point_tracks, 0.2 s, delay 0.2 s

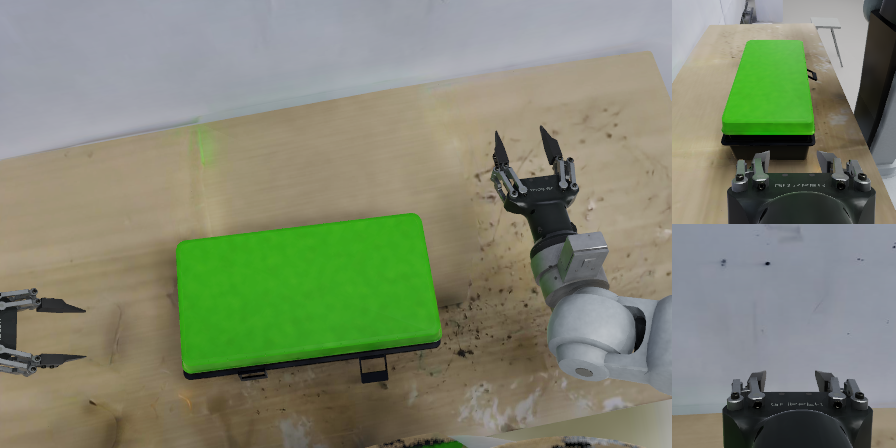R 248 -121 962, -13 -85 52, 99 -12 4, 59. L -329 140 910, 76 13 64, 13 93 -35, 58. Camera 1118, 0 -33 -94
0: (544.7, 208.4, 0.900)
1: (491.2, 137.5, 0.960)
2: (548.6, 130.6, 0.963)
10: (-23.2, 330.3, 0.833)
11: (78.6, 364.0, 0.896)
12: (78.1, 303.8, 0.923)

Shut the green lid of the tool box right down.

0: (544.8, 208.4, 0.900)
1: (490.7, 137.6, 0.960)
2: (549.1, 130.6, 0.963)
10: (-23.8, 326.6, 0.831)
11: (78.6, 360.5, 0.894)
12: (77.9, 299.1, 0.921)
